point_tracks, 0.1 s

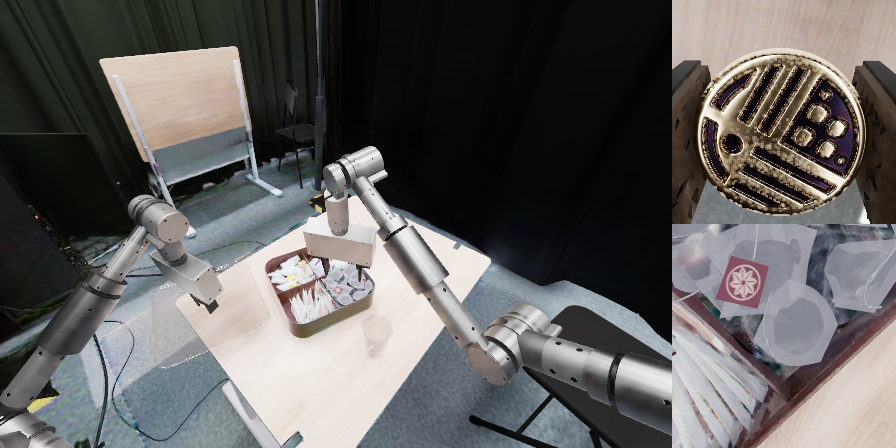R 19 118 718, 7 66 75, 96 16 -24, 78. L -317 194 705, 6 74 67, 86 31 -41, 33. Base. Camera 675, 0 -80 -61
0: (340.7, 241.8, 0.628)
1: (325.1, 267.7, 0.729)
2: (362.9, 275.5, 0.706)
10: (186.8, 272.4, 0.625)
11: (214.1, 307.7, 0.694)
12: (199.5, 298.6, 0.716)
base: (0.000, 0.000, 0.000)

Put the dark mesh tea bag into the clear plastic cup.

0: (339.0, 241.7, 0.636)
1: (323.7, 267.4, 0.737)
2: (361.1, 275.1, 0.714)
10: (184.5, 274.8, 0.626)
11: (207.4, 306.9, 0.702)
12: (201.9, 303.4, 0.710)
